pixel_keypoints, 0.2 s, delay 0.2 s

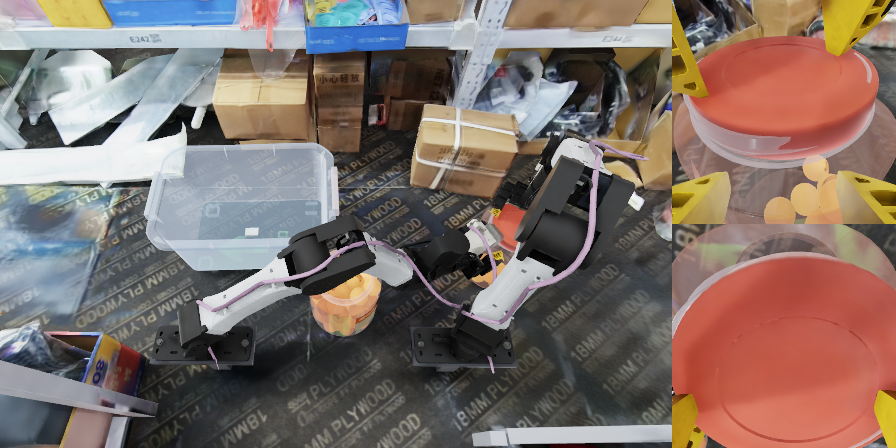R 420 -3 905, 0 51 86, 84 46 -28, 93. L 357 46 923, 87 -25 43, 45 78 -45, 55. Camera 1011, 0 -50 -86

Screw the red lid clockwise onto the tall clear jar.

R704458510665475522696536492 L612555508660555510638513512
